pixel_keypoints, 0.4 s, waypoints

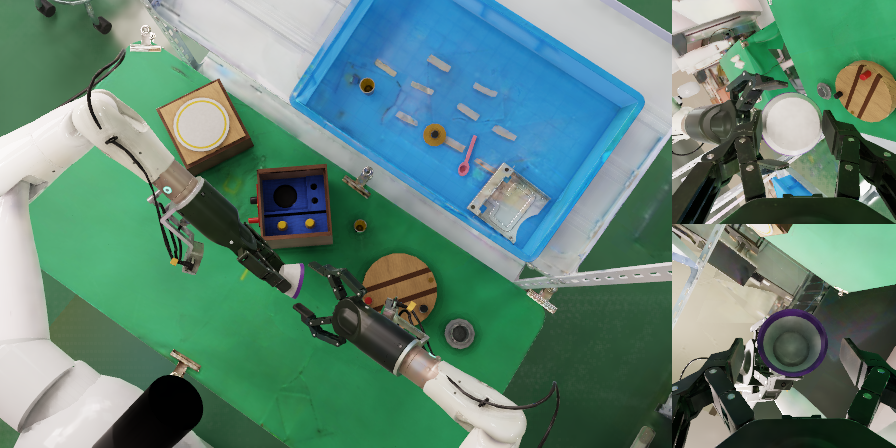R -61 111 1213, -76 -49 43, -33 86 39, 87. L -97 99 1210, 64 64 42, -14 -44 88, 56. Camera 1539, 0 -16 -99

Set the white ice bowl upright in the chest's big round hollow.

R512638504470550505454619503 L402519500446568494449593506
